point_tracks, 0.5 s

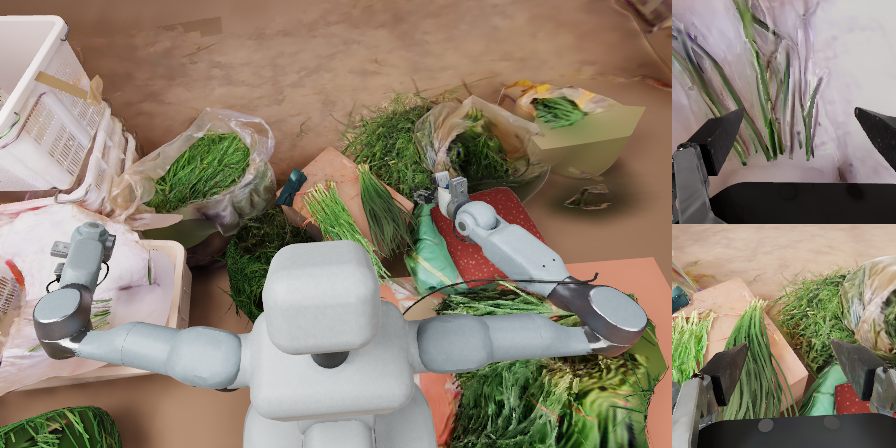R 285 -127 1220, -26 -39 88, 95 -29 15, 74. L -842 232 1234, -49 63 60, -12 -73 67, 93. Camera 1505, -2 -49 -87
0: (441.1, 197.3, 1.114)
1: (409.5, 189.3, 1.213)
2: (435.5, 181.5, 1.227)
10: (85.9, 273.7, 1.162)
11: (88.5, 279.5, 1.272)
12: (76.8, 308.7, 1.196)

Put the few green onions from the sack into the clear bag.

0: (441.2, 197.4, 1.114)
1: (409.4, 189.4, 1.213)
2: (435.7, 181.5, 1.227)
10: (86.0, 281.4, 1.193)
11: (87.6, 288.3, 1.301)
12: (79.1, 316.9, 1.224)
